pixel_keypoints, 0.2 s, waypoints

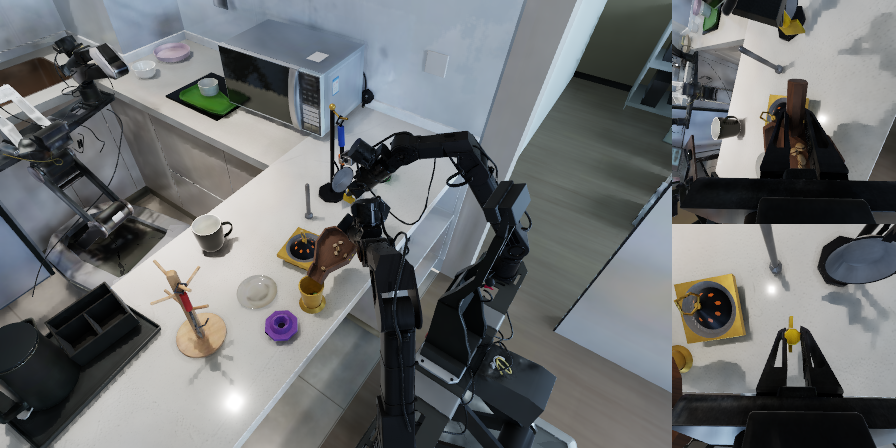R 44 -95 1229, -49 34 81, 60 -54 59, 15. L 39 5 1112, -24 -21 95, 73 60 32, 18. Camera 996, 1 -69 -73

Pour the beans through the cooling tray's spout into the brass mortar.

R536428500512455504517451497 L522522481514503480508498484
